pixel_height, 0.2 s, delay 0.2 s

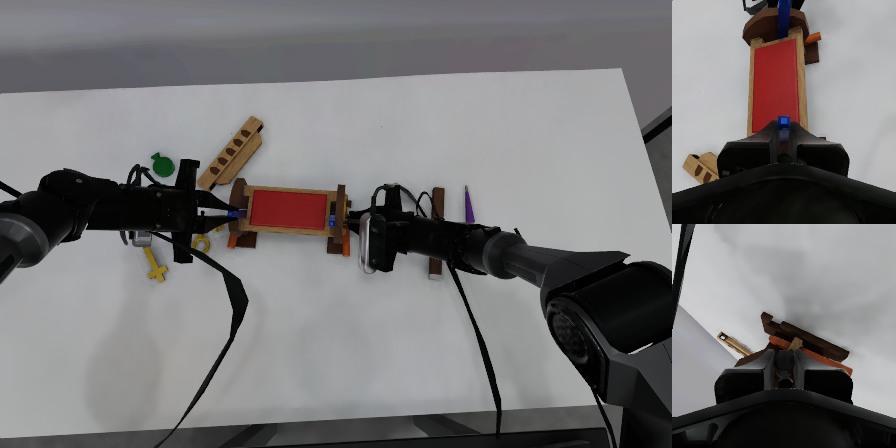R 36 726 245, -69 62 39, -6 48 -88, 18. L -168 630 225, 63 75 22, -9 35 -93, 9. Camera 774, 0 95 31, 100 0 0

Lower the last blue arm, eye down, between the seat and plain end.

R353219048503499498495 L227213144500500500491
